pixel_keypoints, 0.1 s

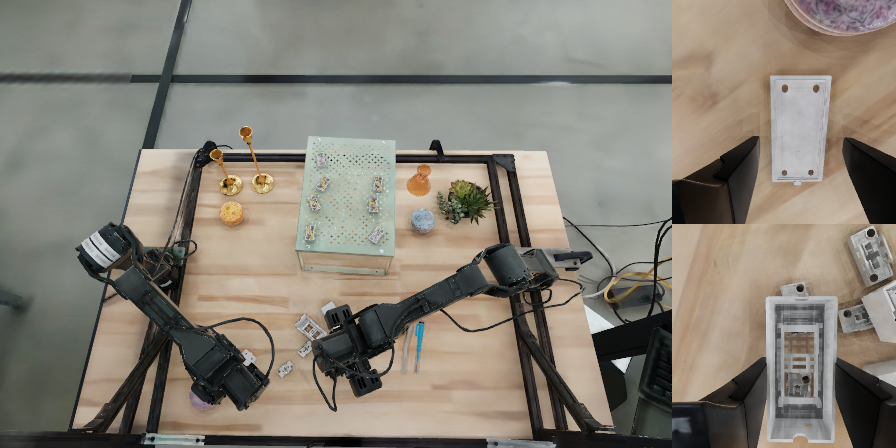R 18 303 932, -24 49 84, -37 -84 39, 35. L -228 329 946, 0 40 92, -78 -57 25, 48. Camera 1022, -1 -42 -91

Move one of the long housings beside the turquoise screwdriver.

R523674471509701481506689467 L387701471388693476412726473
